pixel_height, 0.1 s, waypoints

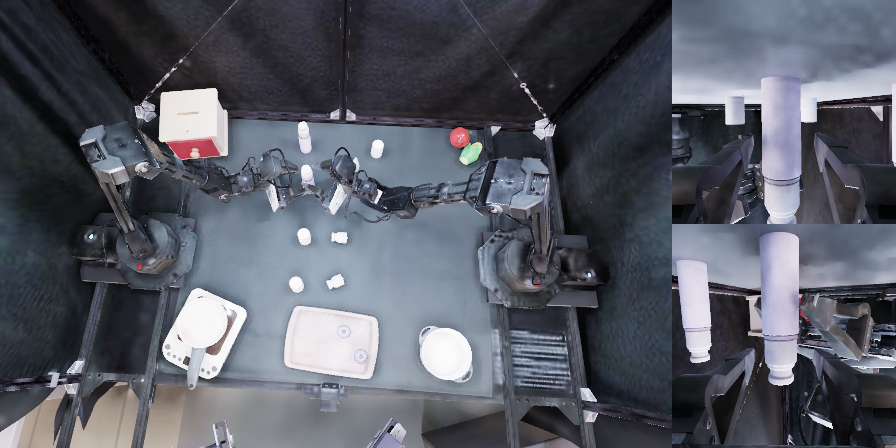R -64 914 440, -87 25 43, -45 -1 -89, 50. L -82 960 448, 90 35 26, -28 -1 96, 50. Camera 1015, 0 95 32, 100 0 0

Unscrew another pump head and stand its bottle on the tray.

R306172106501500501501 L309181051500501500501
